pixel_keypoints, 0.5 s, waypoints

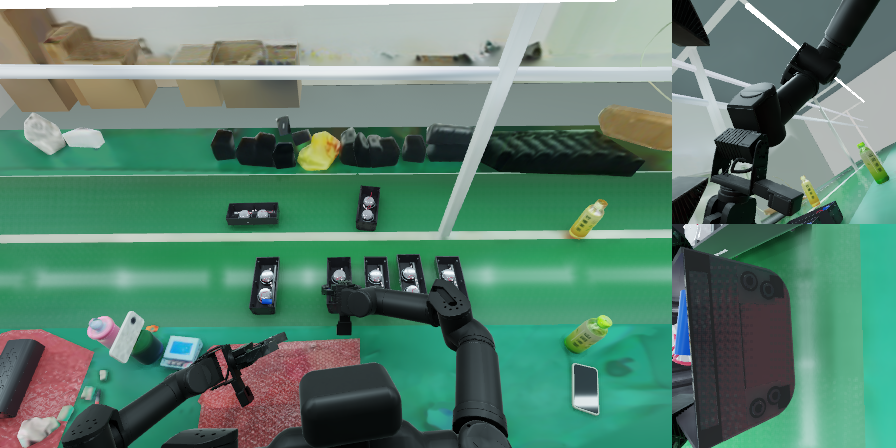R 11 235 1327, -4 4 100, -100 -1 -4, 92. L -138 322 1022, 91 -41 -4, 9 10 99, 108. Camera 1244, -1 -64 -77

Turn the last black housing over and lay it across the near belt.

R505604521514597517495598521 L414694500
